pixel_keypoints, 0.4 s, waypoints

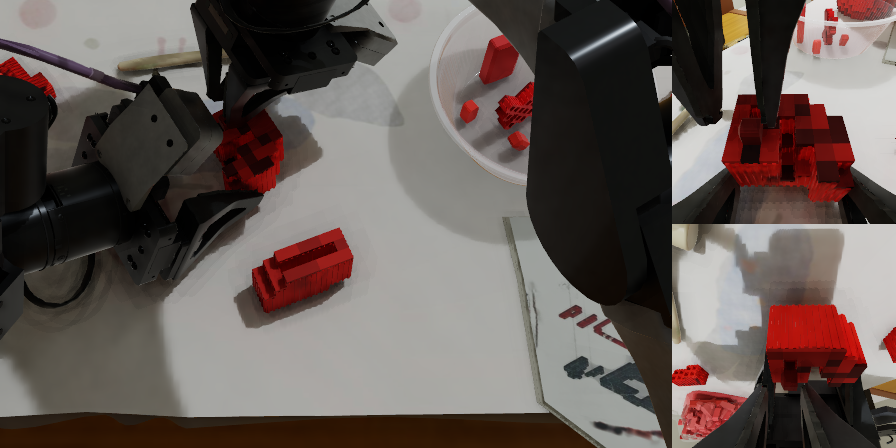R -71 -84 723, -40 56 72, 52 79 -32, 19. L -80 -39 756, 77 -27 58, 53 78 -34, 55. Camera 699, 4 -43 -90

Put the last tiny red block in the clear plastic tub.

R457139512377294510408364508 L234485500400447509376391491
